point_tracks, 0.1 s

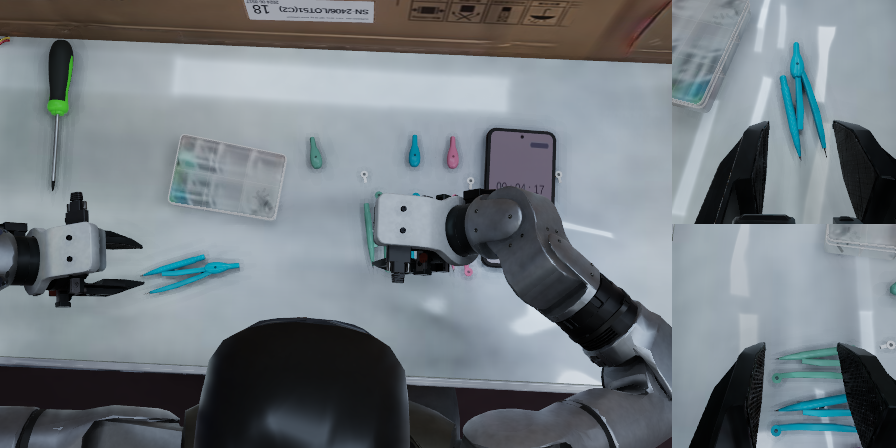R 49 20 825, -67 11 74, 5 -98 19, 40. L -216 45 841, 75 7 65, 9 98 -20, 35. Camera 900, 0 -18 -98
0: (472.8, 231.3, 0.737)
1: (381.0, 271.1, 0.819)
2: (383.1, 215.3, 0.831)
10: (21.2, 261.4, 0.763)
11: (135.7, 290.9, 0.836)
12: (133.9, 240.5, 0.847)

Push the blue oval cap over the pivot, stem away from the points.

0: (472.8, 231.3, 0.737)
1: (381.1, 271.3, 0.819)
2: (383.2, 215.3, 0.831)
10: (19.0, 260.0, 0.760)
11: (133.9, 288.6, 0.834)
12: (131.7, 238.3, 0.845)
